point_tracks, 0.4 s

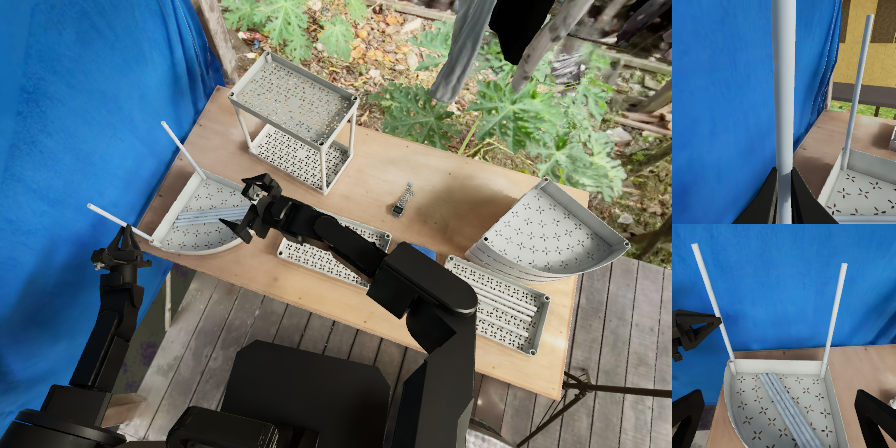R -220 -49 824, -89 -29 35, 40 -86 30, 98. L -503 13 904, -11 -95 30, 99 -10 3, 8. Camera 1026, -1 -34 -94
0: (281.7, 217.2, 0.782)
1: (222.3, 224.9, 0.806)
2: (248.4, 179.0, 0.842)
10: (123.3, 279.1, 0.868)
11: (132.2, 228.9, 0.904)
12: (120.5, 230.1, 0.903)

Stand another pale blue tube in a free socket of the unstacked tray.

0: (281.7, 217.1, 0.782)
1: (222.2, 225.0, 0.806)
2: (248.5, 178.7, 0.842)
10: (124.5, 279.4, 0.869)
11: (132.0, 229.4, 0.905)
12: (123.6, 230.2, 0.905)
